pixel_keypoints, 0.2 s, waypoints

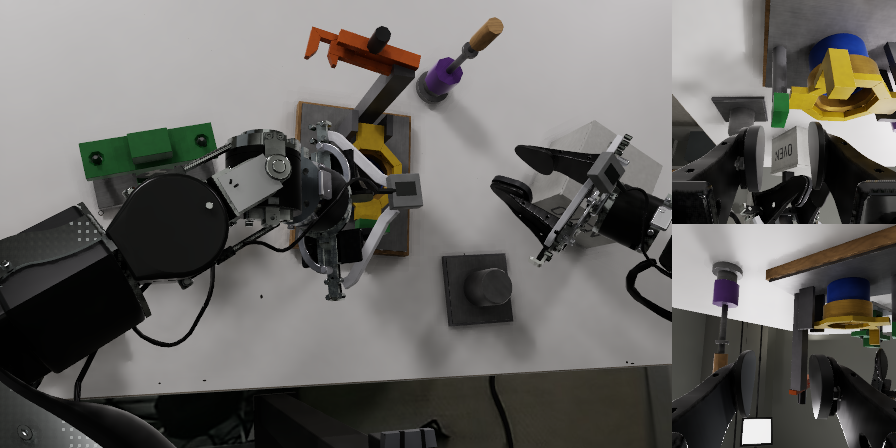R 197 -62 659, -77 -51 38, -61 75 -25, 45. L 29 -6 615, 44 10 89, -7 -99 15, 33. Camera 707, 25 -17 -95

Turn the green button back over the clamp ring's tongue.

R783494502696383507664446500 L482467509533463508535530507
